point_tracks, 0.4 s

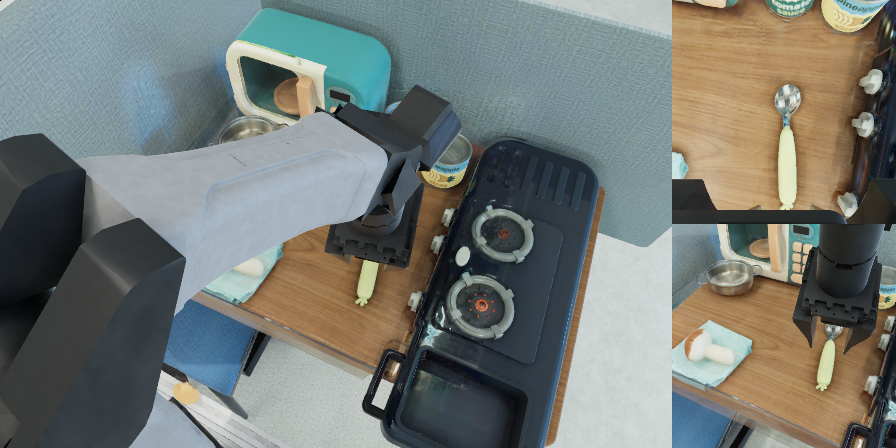R 39 47 594, 8 21 98, 97 21 -12, 43. Camera 607, 0 -52 -86
0: (365.9, 246.5, 0.477)
1: (342.7, 256.8, 0.598)
2: (392.6, 267.9, 0.590)

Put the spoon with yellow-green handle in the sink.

0: (368.2, 248.2, 0.511)
1: (345.7, 258.0, 0.632)
2: (392.5, 268.4, 0.625)
